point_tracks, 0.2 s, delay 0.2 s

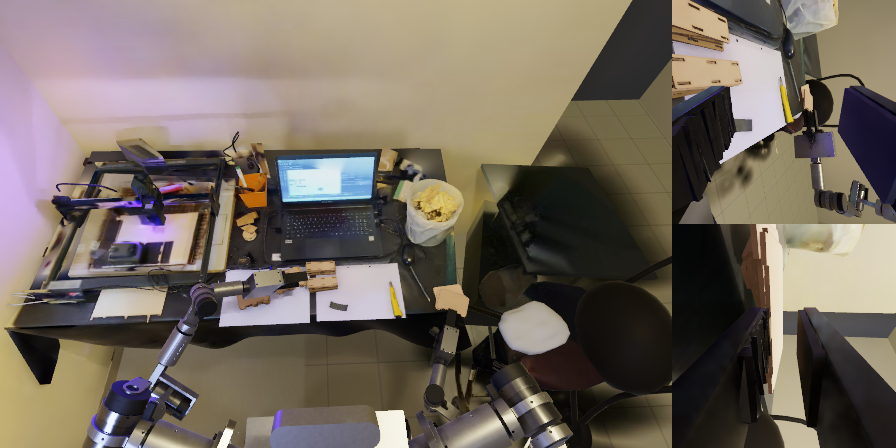R 382 304 1295, 35 -72 60, 4 -63 -78, 16. L -117 174 1213, 86 -5 51, 45 -39 -80, 60. Camera 1263, 1 -56 -83
0: (444.2, 348.2, 1.223)
1: (449.5, 317.7, 1.309)
2: (452.3, 312.9, 1.281)
10: (261.7, 284.7, 1.152)
11: (303.5, 276.0, 1.181)
12: (293.9, 283.2, 1.245)

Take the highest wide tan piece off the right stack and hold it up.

0: (445.3, 344.2, 1.231)
1: (450.4, 314.1, 1.316)
2: (453.2, 309.3, 1.289)
